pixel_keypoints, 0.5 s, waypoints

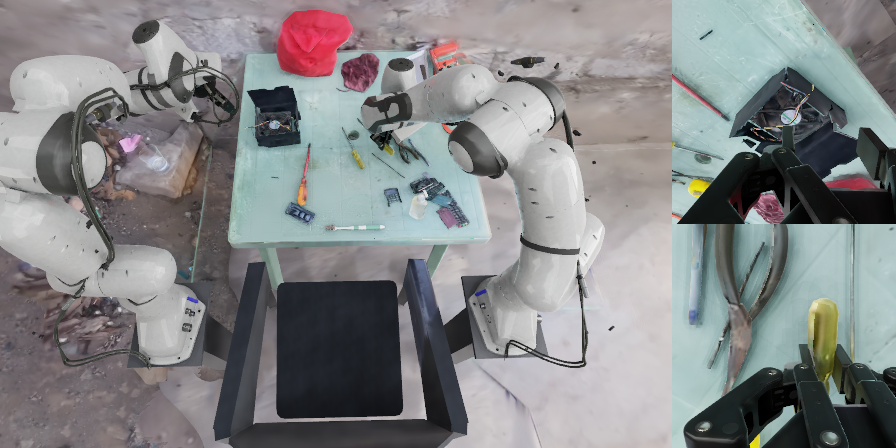R 165 -273 1353, -2 45 89, -77 56 -30, 21. L -330 -352 1176, 24 19 95, -73 -61 31, 55. Camera 1135, 0 -44 -90

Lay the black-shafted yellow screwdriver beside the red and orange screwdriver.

R502390435505422438498423445 L368294500383316499398334501
